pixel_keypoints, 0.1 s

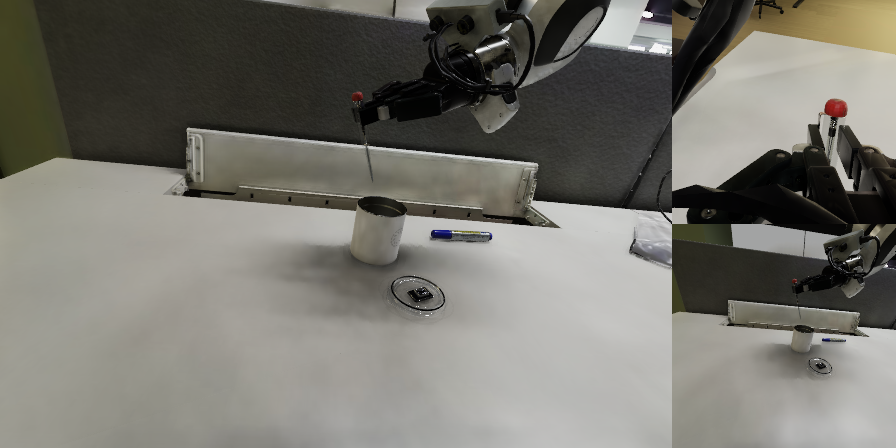R 40 -155 468, -92 37 -15, -32 -48 82, 18. Camera 311, 11 -89 -45

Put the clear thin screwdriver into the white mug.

R601309529531349552526344520
